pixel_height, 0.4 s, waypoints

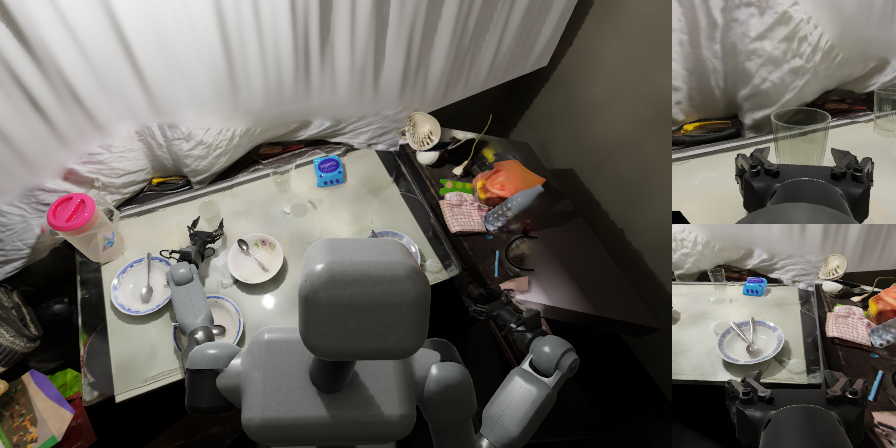R 454 1144 450, -31 58 76, 92 -2 39, 89. L -439 1303 798, 10 23 97, 99 0 -10, 88. Camera 1372, 2 86 51, 100 -3 0

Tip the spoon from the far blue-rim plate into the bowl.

L207225086500500500501
